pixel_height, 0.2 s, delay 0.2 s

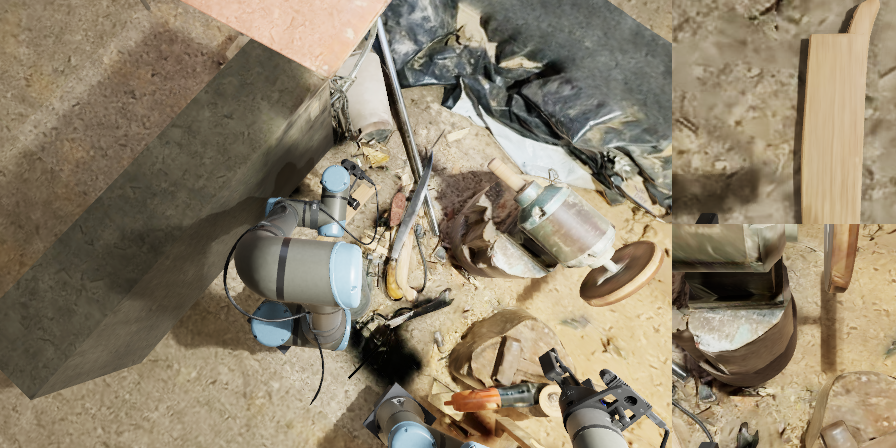R 482 859 -160, 33 86 40, 75 3 -67, 87. L 17 1336 313, 8 99 8, 79 -2 -61, 88. Camera 1496, 0 99 16, 100 0 0

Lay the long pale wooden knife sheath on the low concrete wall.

L339220070492501508500
